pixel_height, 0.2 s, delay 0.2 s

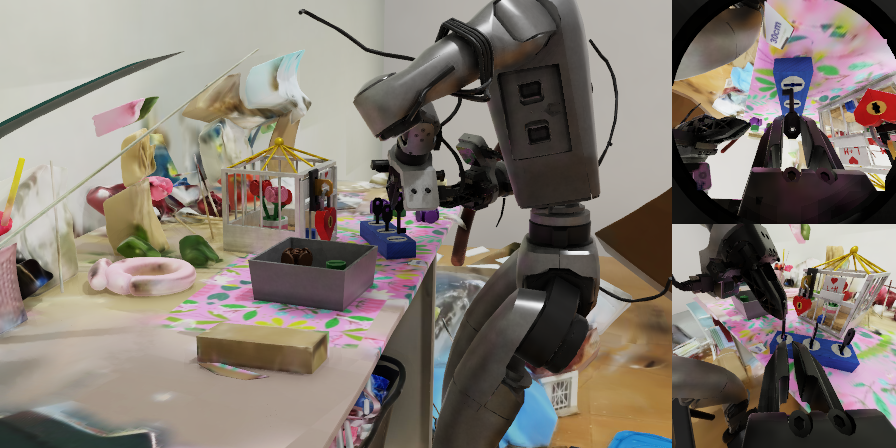R 163 291 1318, -84 14 -52, -52 -1 85, 7. L 100 284 1269, -10 83 55, -98 1 -19, 17. Camera 368, 0 24 97, 100 0 0

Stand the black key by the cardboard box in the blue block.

R437201078500500500501 L399206081500500500483
